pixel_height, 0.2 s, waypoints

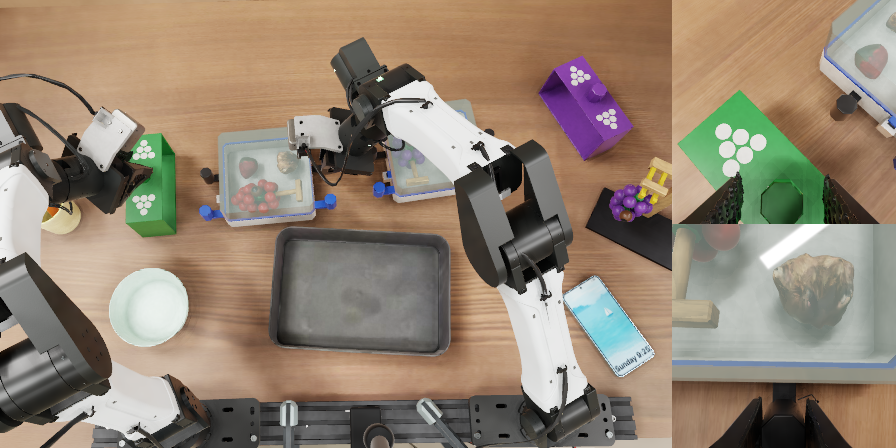R -22 862 376, -47 88 -6, -9 2 100, 18. L -306 777 337, 40 77 50, 78 0 -63, 42. Camera 902, -1 95 30, 100 1 0

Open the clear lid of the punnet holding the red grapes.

R327163040500500500487 L154186120507472498486
